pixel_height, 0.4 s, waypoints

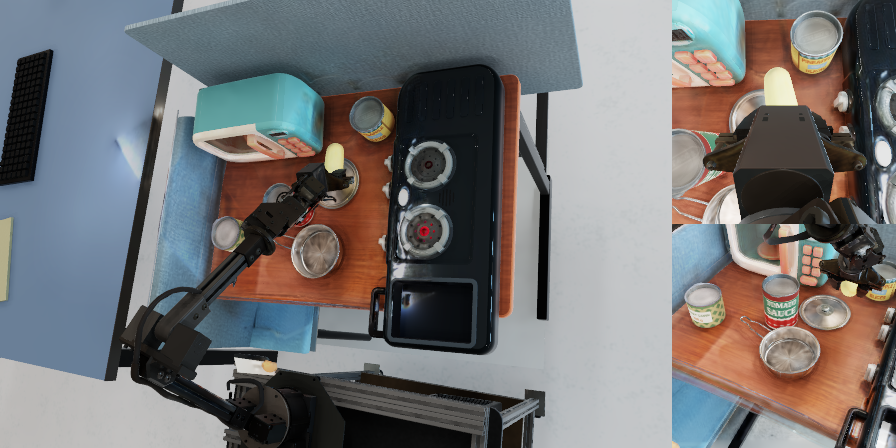R -408 802 296, 0 81 58, 99 6 -8, 30. Camera 892, -43 87 23, 89 45 0

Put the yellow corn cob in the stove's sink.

R350226123487552500488
